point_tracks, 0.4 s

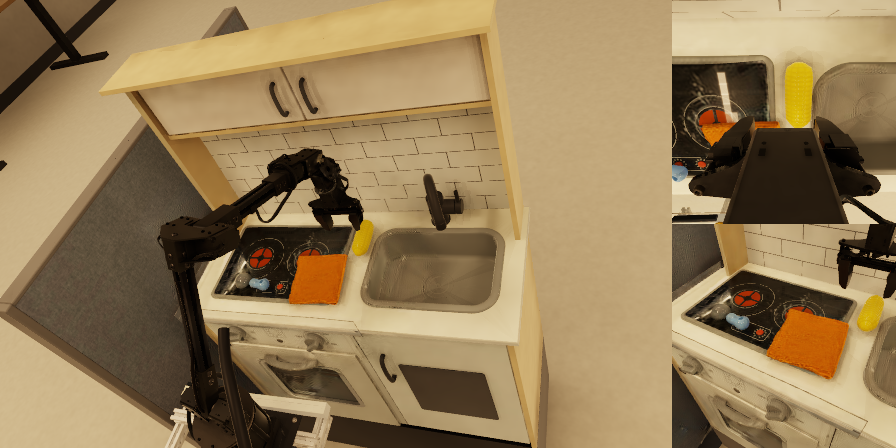R 13 -3 988, 34 65 68, 89 0 -45, 55. Camera 748, -34 -65 -68
0: (319.5, 176.7, 0.907)
1: (325.0, 222.7, 1.005)
2: (361.6, 222.4, 0.971)

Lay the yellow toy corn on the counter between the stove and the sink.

0: (318.0, 176.3, 0.905)
1: (323.9, 222.1, 1.004)
2: (360.7, 221.9, 0.970)
